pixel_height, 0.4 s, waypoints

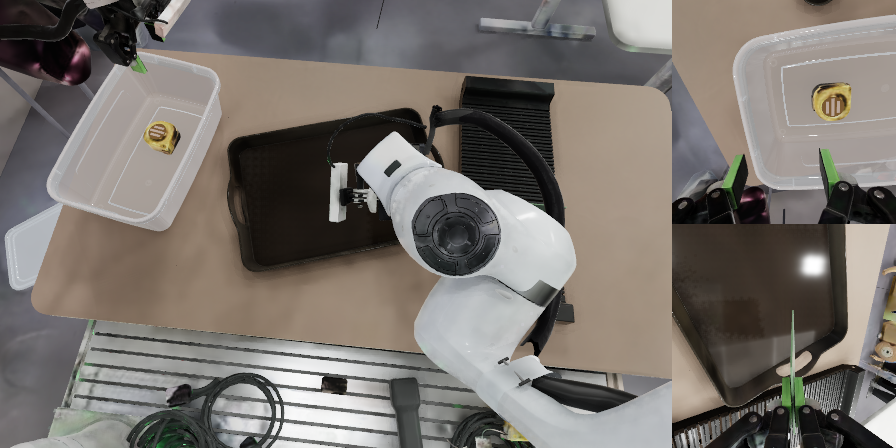R 111 612 308, 4 83 56, -1 -56 83, 2. L -328 585 547, 0 100 1, -30 1 -95, 68. Camera 889, -1 93 36, 100 1 0

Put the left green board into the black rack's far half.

R468139295460508498498 L165041286499499500482
